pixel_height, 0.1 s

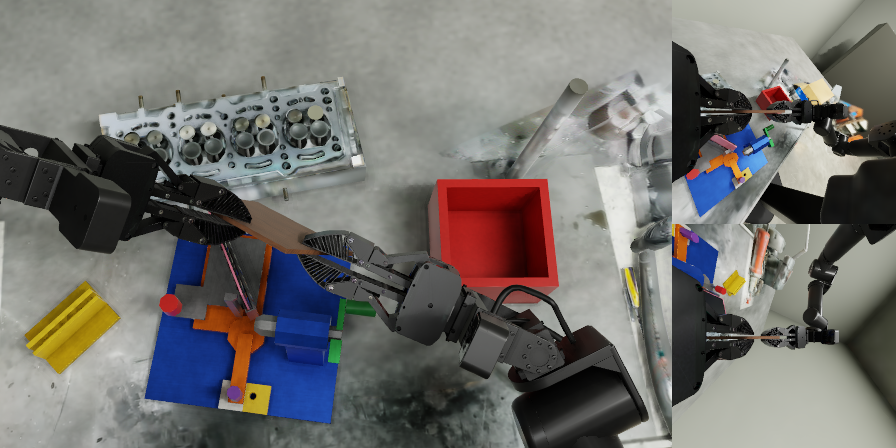R -26 706 209, -92 -11 38, 39 -42 82, 8. L -104 681 234, 75 67 0, -38 42 -82, 5. Camera 993, 0 95 32, 100 0 0

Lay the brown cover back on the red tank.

R311248287500500500492 L234219312500500500495
